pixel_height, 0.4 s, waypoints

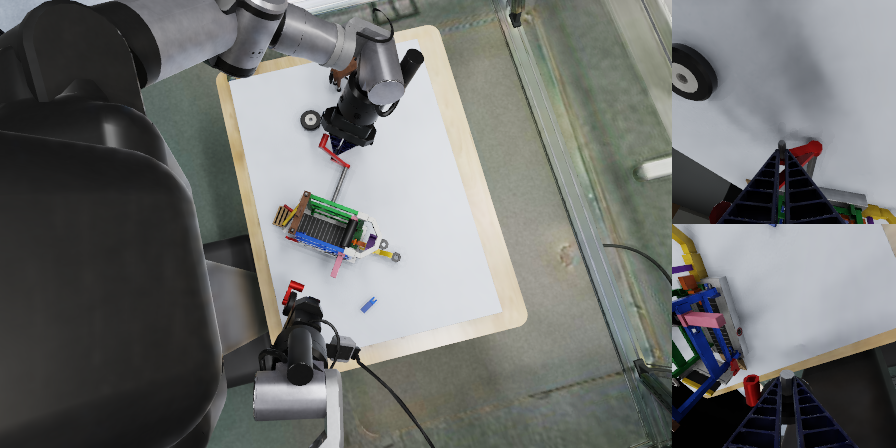R -78 883 -25, -3 92 38, -40 34 -85, 13. L 3 955 338, -26 95 -19, 92 18 -34, 8. Camera 995, 0 99 17, 100 0 0

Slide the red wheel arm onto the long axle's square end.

R293302108485556527487 L337150040500500500492
